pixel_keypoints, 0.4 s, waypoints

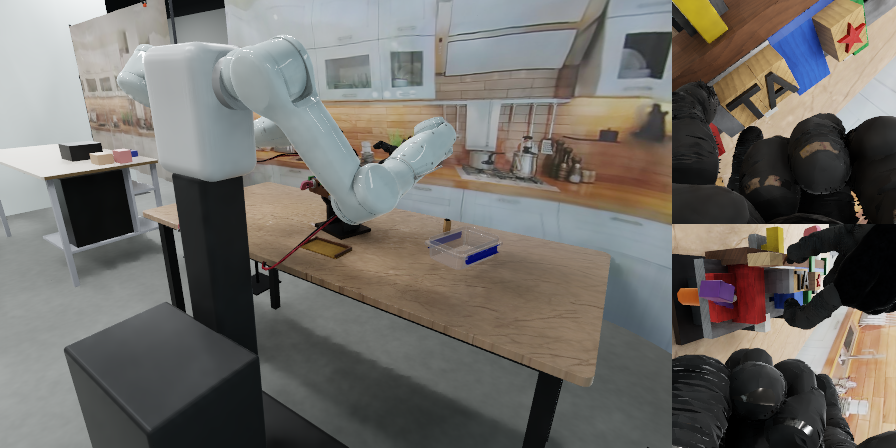R 125 -195 1162, -88 -22 42, -29 -44 -85, 68, tips -30 -111 196, -30 -195 196, 6 -121 124, 17 -127 123, 27 -118 106. L 39 -141 1245, -3 92 39, 78 -23 59, 34, tips -8 115 197, -13 161 201, 3 115 136, 20 117 137, 34 114 113. Camera 485, 0 -94 -34

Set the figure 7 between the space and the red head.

R577415500543419503537392496t500500500i500500500m500500500r500500500 L514353480521407483506412478i501499500m500500500l500500500
